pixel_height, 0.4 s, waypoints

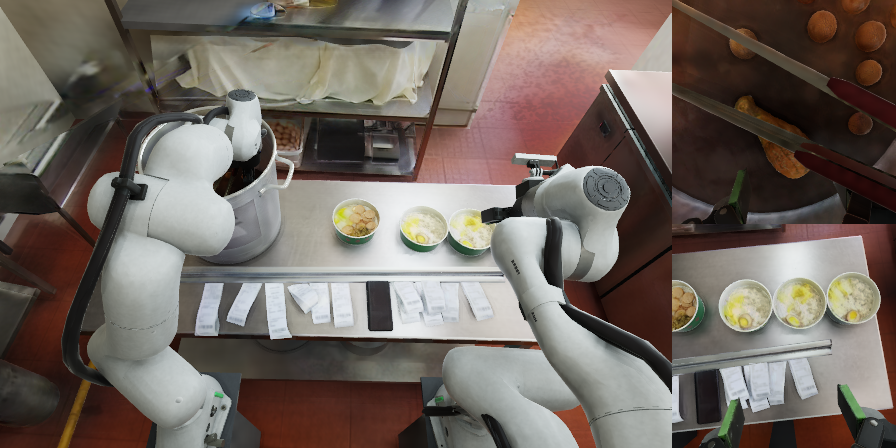R 410 734 524, 2 89 46, 100 -3 1, 87. L -257 958 807, -10 99 -2, -13 1 99, 76. Camera 1129, 1 82 57, 100 -2 0

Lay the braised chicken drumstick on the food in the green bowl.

L252193135504500505499
